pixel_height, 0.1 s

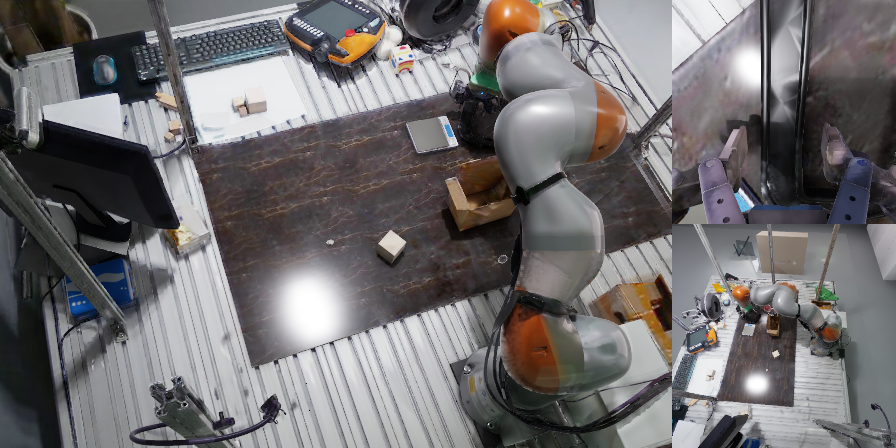R 479 1313 1031, 4 99 13, 95 0 -30, 59. Camera 1349, 6 89 44, 100 -7 0

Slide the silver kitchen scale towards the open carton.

R472106052500500500506
